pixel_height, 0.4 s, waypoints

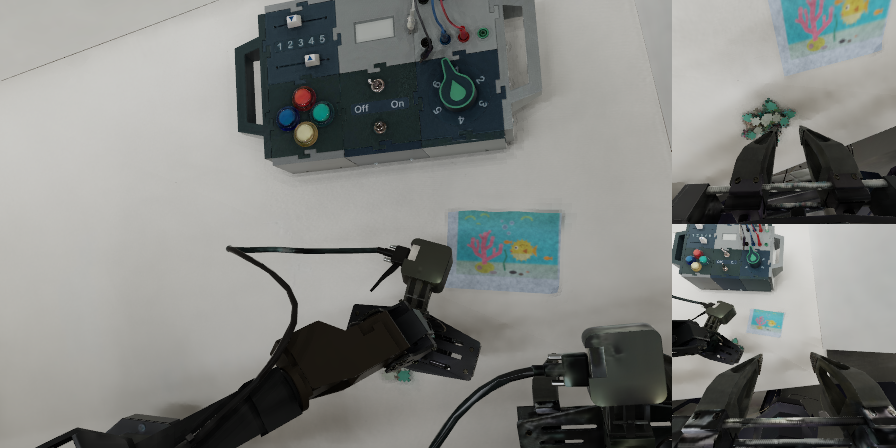R 57 612 -81, -6 86 50, 99 1 11, 68. L -127 806 -90, 4 99 -11, 96 -7 -28, 30. Camera 859, -29 95 7, 96 29 0

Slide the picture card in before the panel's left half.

R600364246 L478274066531541485499
